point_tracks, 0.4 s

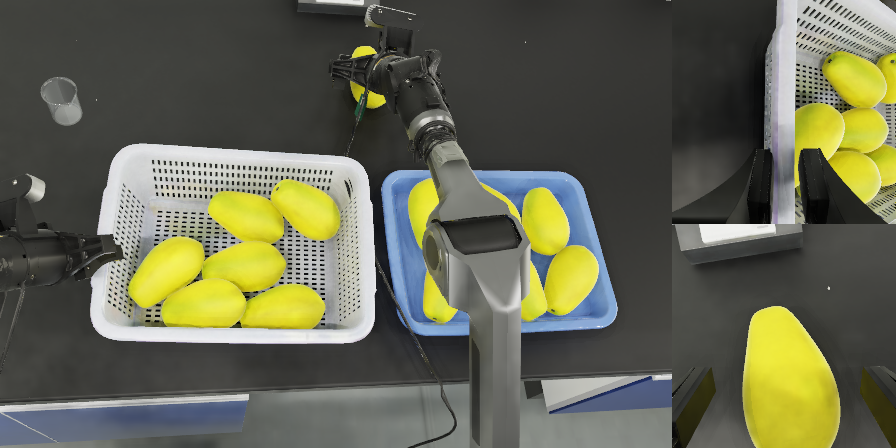R 61 -239 1017, -14 -29 95, 98 9 17, 84. L -285 38 776, 39 -3 92, 90 -20 -38, 15. Camera 859, 16 -42 -89
0: (391.7, 79.0, 0.904)
1: (342.5, 68.6, 1.008)
2: (406.5, 77.1, 1.026)
10: (15.3, 263.8, 0.665)
11: (110.6, 252.9, 0.769)
12: (88.7, 258.1, 0.783)

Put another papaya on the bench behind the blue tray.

0: (392.2, 88.1, 0.808)
1: (340.2, 91.6, 0.920)
2: (411.4, 82.0, 0.928)
10: (15.6, 265.4, 0.668)
11: (105.5, 256.7, 0.775)
12: (92.8, 259.7, 0.782)
